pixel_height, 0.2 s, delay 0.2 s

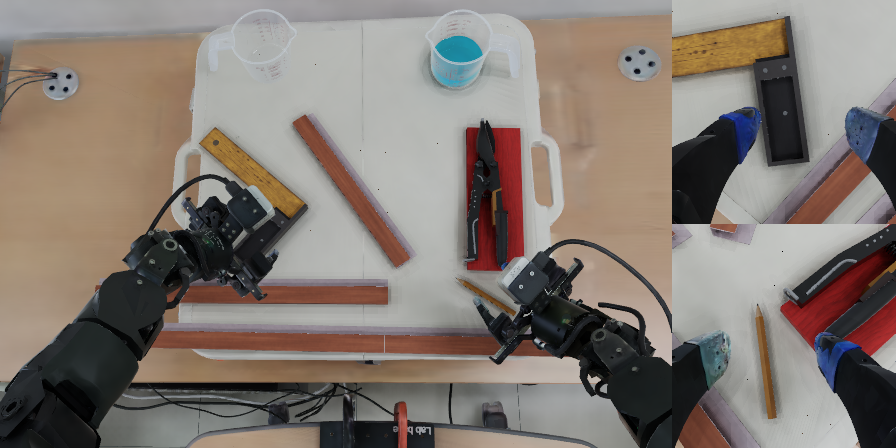R 150 840 149, -54 65 53, 68 -3 73, 53. L -166 822 214, 40 84 37, 63 3 -77, 55. Camera 887, -7 96 27, 100 7 0

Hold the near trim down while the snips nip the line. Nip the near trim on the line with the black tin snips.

R493275068504534503523 L270282071500534511485
